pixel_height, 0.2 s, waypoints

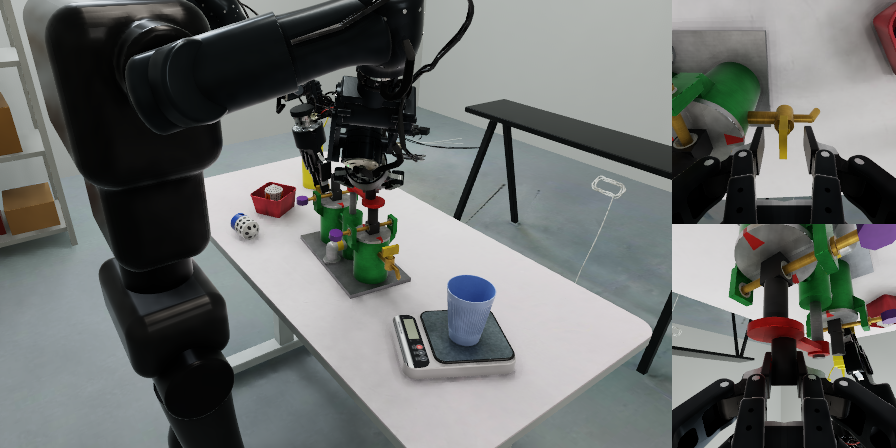R 73 434 961, 12 62 77, -99 0 16, 24. L -36 529 1179, 19 98 5, -43 3 90, 38. Camera 652, 0 48 88, 100 0 0

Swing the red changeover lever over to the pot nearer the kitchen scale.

R371187219500500500496 L322185125501500499499
